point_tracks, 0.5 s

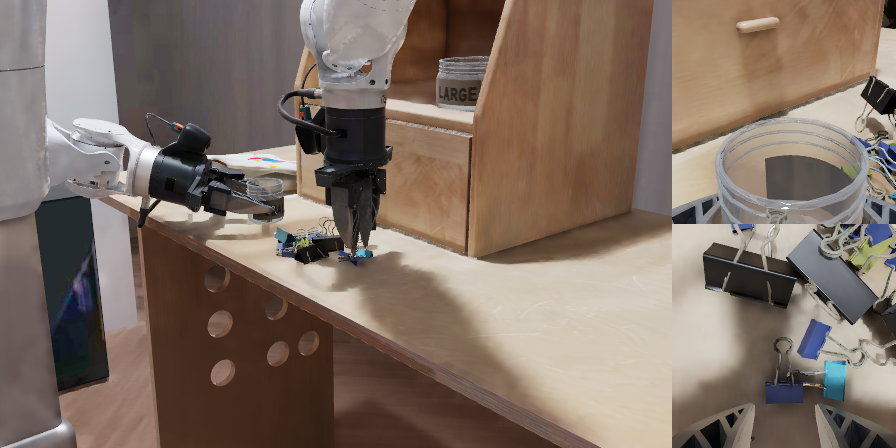R 29 23 930, 0 96 29, 54 -24 81, 27. L -101 -27 1075, 96 26 -1, -9 29 -95, 50. Camera 323, -1 -96 -29
0: (361.0, 146.3, 0.895)
1: (349.6, 248.0, 0.911)
2: (369.3, 237.8, 0.949)
10: (183.6, 182.6, 1.076)
11: (260.4, 211.6, 1.041)
12: (269.4, 198.5, 1.108)

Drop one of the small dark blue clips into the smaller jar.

0: (359.8, 155.7, 0.899)
1: (349.2, 257.0, 0.914)
2: (368.5, 246.8, 0.952)
10: (183.5, 182.6, 1.076)
11: (263.0, 207.5, 1.061)
12: (266.7, 202.0, 1.088)
